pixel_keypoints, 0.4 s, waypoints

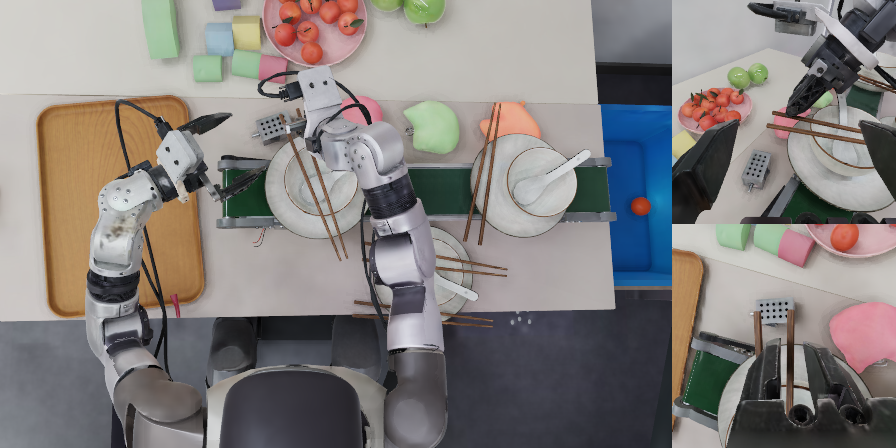R -49 -151 796, -37 -33 87, 92 -28 28, 15. L -132 -112 719, 81 -50 32, 55 83 -11, 85. Camera 934, 8 -12 -99

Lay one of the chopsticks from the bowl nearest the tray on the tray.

R495377518459360517477354515
